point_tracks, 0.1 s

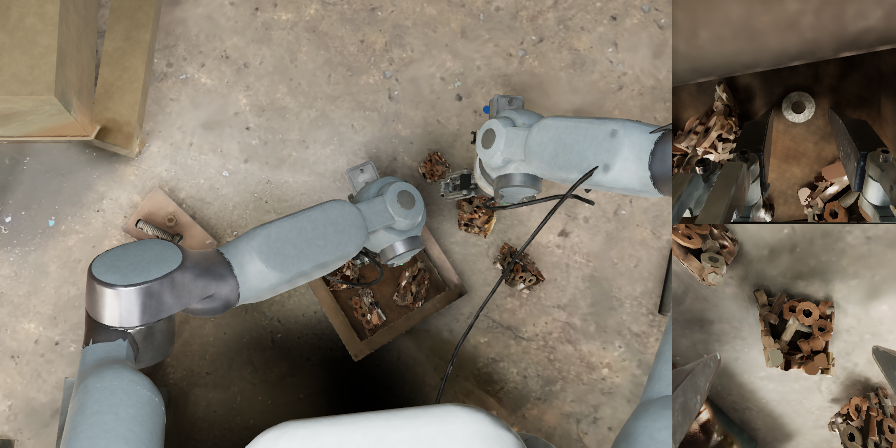R 225 -36 1425, 0 21 98, 100 6 -1, 96. L 63 48 1451, -1 20 98, 93 -37 8, 36. Camera 1450, 0 -21 -98
0: (493.5, 181.0, 1.308)
1: (443.1, 198.6, 1.425)
2: (517.4, 202.7, 1.424)
10: (380.0, 240.1, 1.334)
11: (392.2, 247.5, 1.454)
12: (359.4, 260.7, 1.449)

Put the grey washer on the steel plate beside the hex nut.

0: (492.9, 185.8, 1.325)
1: (443.0, 203.1, 1.443)
2: (516.8, 207.4, 1.442)
10: (380.1, 240.1, 1.334)
11: (391.9, 247.7, 1.453)
12: (359.8, 260.7, 1.449)
